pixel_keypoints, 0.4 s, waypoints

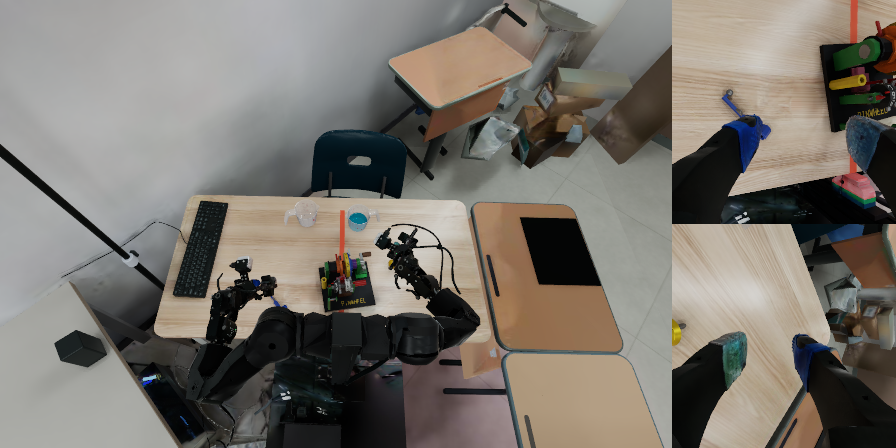R 221 52 1211, 7 -37 93, 45 -82 -36, 29. L -220 182 1111, 35 -10 93, 92 -16 -36, 54. Camera 1268, 2 -50 -87

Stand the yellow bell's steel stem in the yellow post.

R567565498561554501560531500 L409602500442584499420587501
